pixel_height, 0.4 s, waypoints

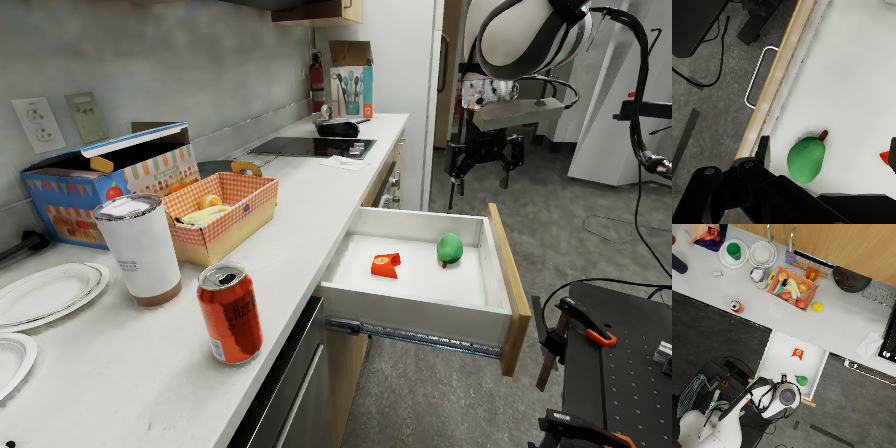R 290 263 629, 9 100 -4, -99 8 -11, 88. Camera 543, -2 46 89, 100 4 0

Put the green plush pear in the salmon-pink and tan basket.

R448224144522545492500
